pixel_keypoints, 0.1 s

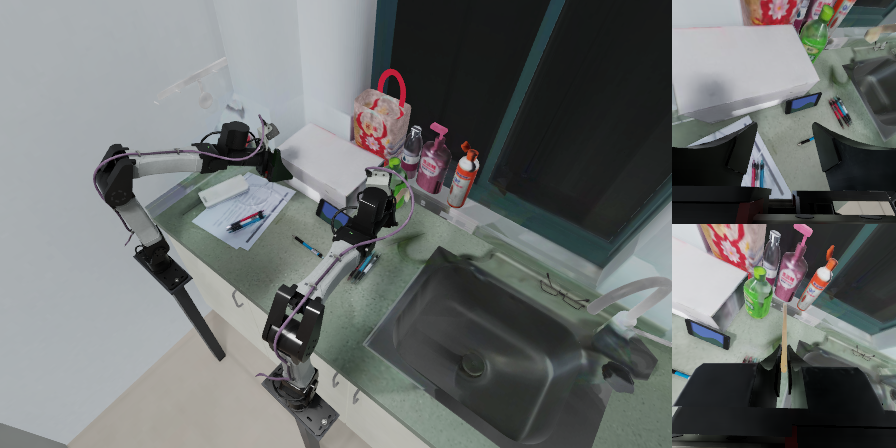R 153 -47 1104, 43 -51 75, 89 10 -44, 7. L -167 -176 1282, 84 -4 54, 48 52 -70, 87. Camera 1312, 0 -61 -79

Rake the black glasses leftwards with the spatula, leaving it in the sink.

R552513509569479501575481503 L405402487449415493432393494
